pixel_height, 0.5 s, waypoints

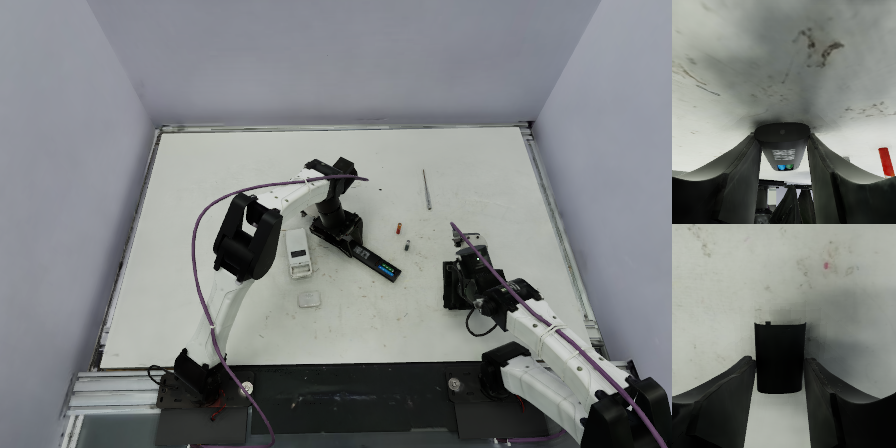R 265 909 365, -5 84 55, 100 2 5, 38. L 27 937 510, 20 97 -13, 61 -2 79, 40. Camera 950, -1 85 52, 100 2 0

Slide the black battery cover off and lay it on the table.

R458298019501503498494 L351247012500497505485
